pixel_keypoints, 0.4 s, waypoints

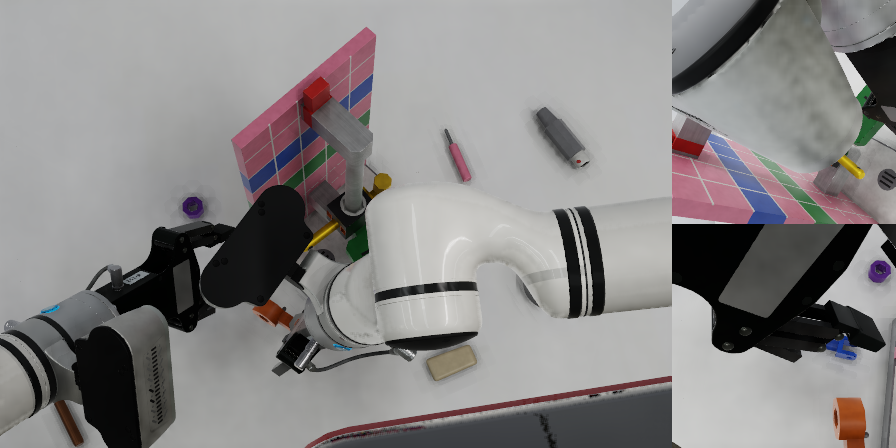R -30 97 751, -24 21 95, 55 -77 31, 26. L -102 26 698, 53 -35 77, 2 91 41, 30. Camera 831, 0 -36 -93

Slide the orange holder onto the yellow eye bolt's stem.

R488627495455654503469630492 L291674532393613525387534521
